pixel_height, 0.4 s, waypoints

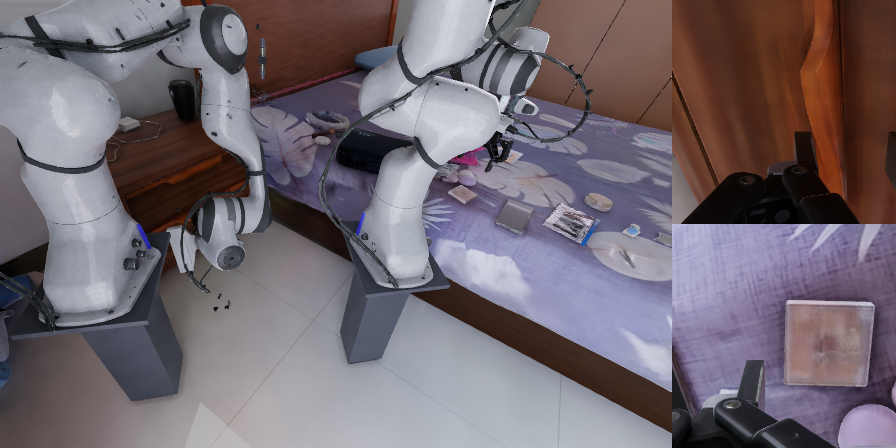R 457 410 822, -1 100 0, -63 0 78, 89. L -378 704 782, -56 37 74, -20 -93 31, 42. Camera 895, 8 64 77, 99 -12 0

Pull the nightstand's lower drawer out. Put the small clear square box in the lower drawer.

R475166482501503500500 L197225185503506500500
